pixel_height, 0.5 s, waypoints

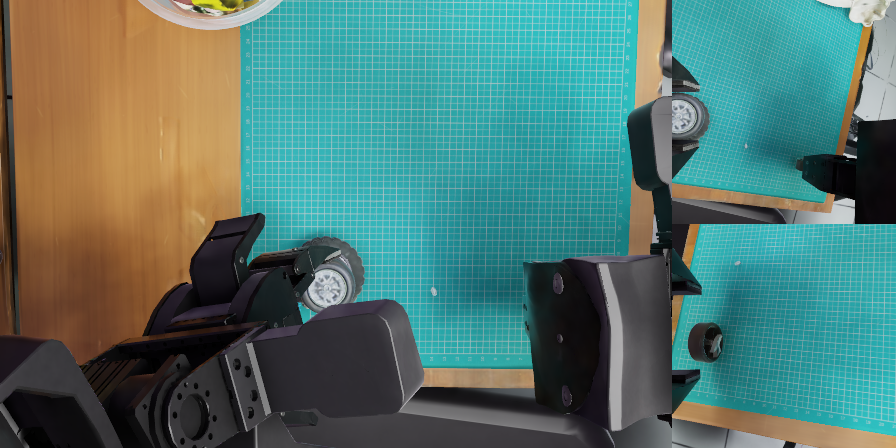R 183 648 -139, -19 97 -15, 98 20 5, 55. L 5 609 -116, 48 87 13, 25 1 -97, 37. Camera 712, 2 99 -12, 100 -2 0

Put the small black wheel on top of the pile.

R574310063500500500501 L323293099499500500514
